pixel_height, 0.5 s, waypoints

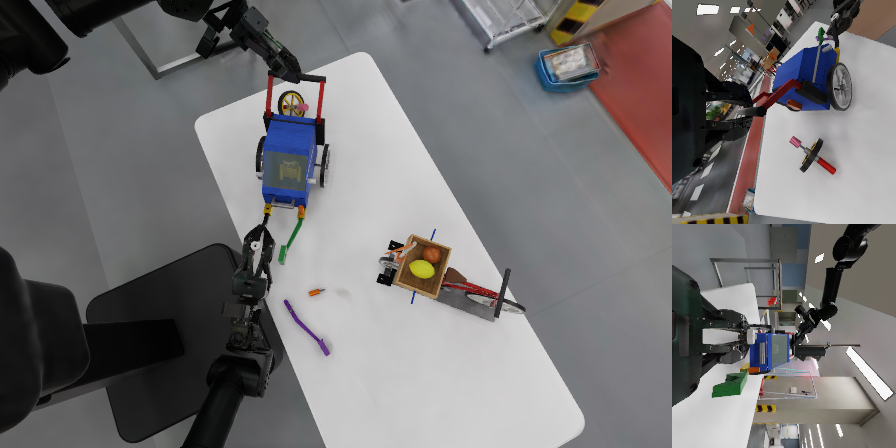R -186 806 188, 13 -7 99, 99 0 -13, 10. L -93 684 533, 69 59 -41, 12 47 87, 16. Camera 899, 0 97 24, 100 0 0

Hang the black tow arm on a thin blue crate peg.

R262232095500500500494 L298077215500500500484
